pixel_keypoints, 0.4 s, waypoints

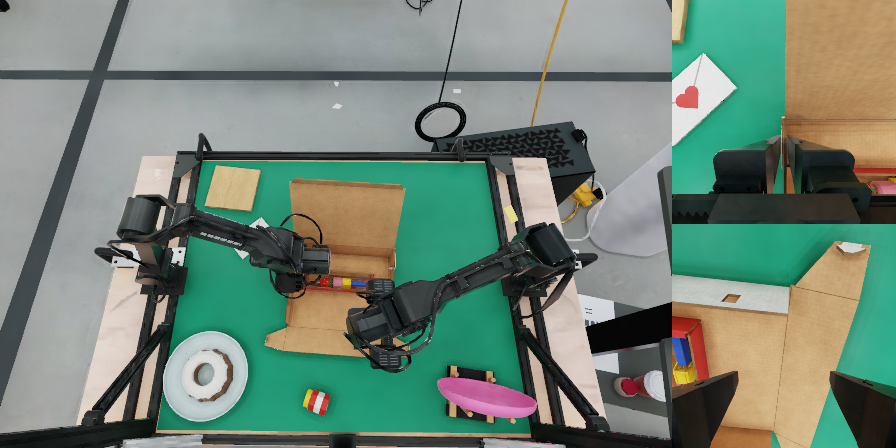R 87 237 906, -22 37 90, 3 93 -38, 73. L -108 73 1013, 3 0 100, 100 6 -3, 5. Camera 1012, -1 -40 -91

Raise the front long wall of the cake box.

R551663517533640516532707512 L451548500461543500454542500
